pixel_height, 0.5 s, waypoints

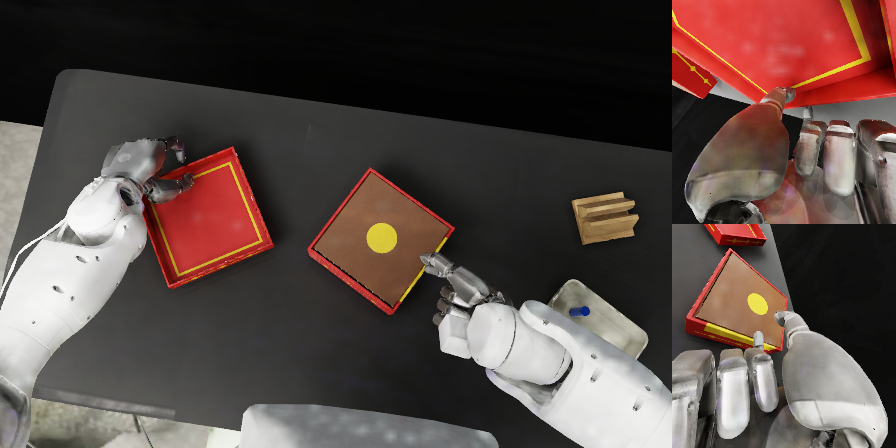R 140 891 108, -75 37 55, -26 -93 27, 34, tips -51 -73 197, -47 -115 197, -26 -77 96, -8 -80 90, 10 -87 79. L -264 990 290, 35 93 15, -40 0 92, 23, tips -46 80 192, -44 110 193, -25 79 99, -6 81 93, 14 87 84. Camera 1030, 0 98 19, 100 0 0

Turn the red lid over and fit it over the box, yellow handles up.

R428265139500500500502t500500500i500500500m500500500r500500500 L186168035500501500478t505510495i504489495
